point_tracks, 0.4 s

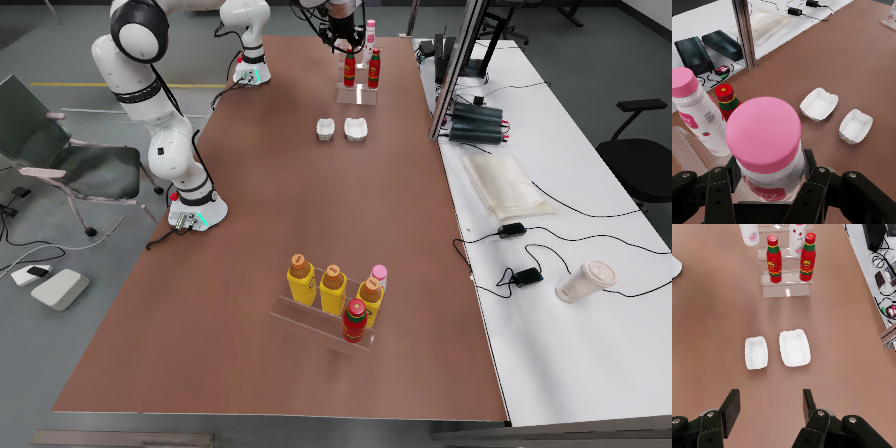R 24 -582 984, 7 9 99, 99 12 -8, 62. L 2 -966 1407, 43 88 21, -78 48 -40, 55. Camera 930, 0 -59 -80
0: (341.2, 22.7, 0.864)
1: (331.2, 49.3, 0.987)
2: (355.4, 51.0, 0.980)
10: (325.3, -3.8, 1.382)
11: (330.1, 23.9, 1.392)
12: (342.4, 20.6, 1.422)

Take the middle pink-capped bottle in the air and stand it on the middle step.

0: (341.3, 22.7, 0.864)
1: (331.1, 49.3, 0.987)
2: (355.5, 51.1, 0.980)
10: (330.4, 1.1, 1.396)
11: (336.5, 28.7, 1.415)
12: (346.2, 25.5, 1.437)
